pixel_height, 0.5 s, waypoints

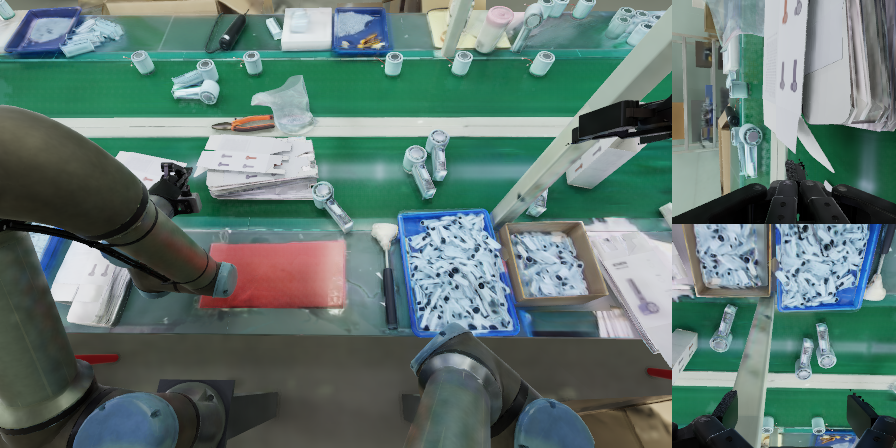R 365 329 303, 1 87 49, -100 1 0, 88. L -405 669 505, 1 43 90, 0 90 -43, 1. Camera 767, -1 89 46, 100 1 0

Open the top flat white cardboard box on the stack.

L192169084491507500578
